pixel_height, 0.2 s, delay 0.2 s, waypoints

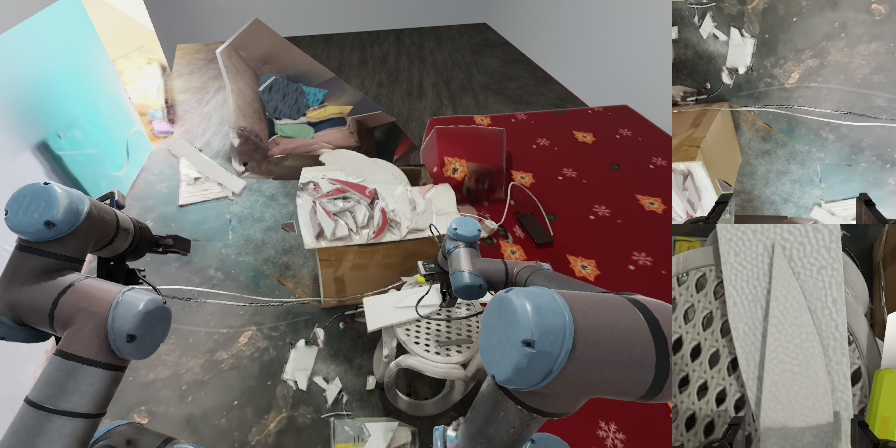R 297 940 538, 0 100 -1, -12 1 99, 78. L -376 565 433, -2 88 47, -100 -2 -2, 88. Camera 974, -2 75 66, 100 2 0

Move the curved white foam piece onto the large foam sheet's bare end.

R439296026500500500501
